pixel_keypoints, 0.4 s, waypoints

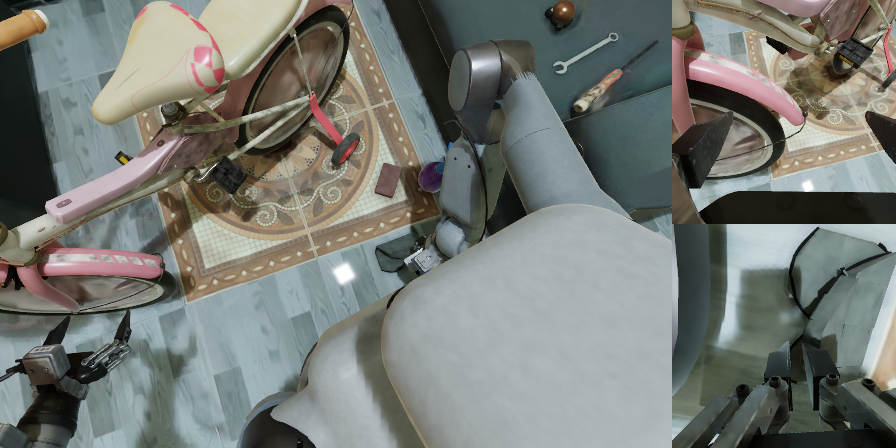R 241 99 1135, -10 23 97, -58 -81 13, 11. L -403 153 656, -7 -67 73, 99 -10 0, 101. Camera 1199, 0 -19 -98

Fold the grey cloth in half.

R599549479590570480578545483
